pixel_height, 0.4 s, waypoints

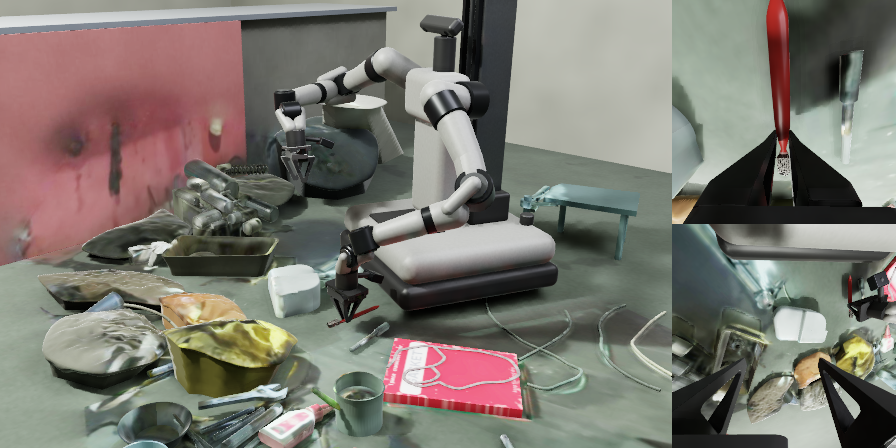R -105 559 1922, 9 98 -17, 31 -19 -93, 89. L 27 838 1596, 0 100 3, 61 2 -79, 14. Camera 876, 0 34 94, 100 0 0

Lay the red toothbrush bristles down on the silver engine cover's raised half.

R305186299466507478493 L344290111531499511486
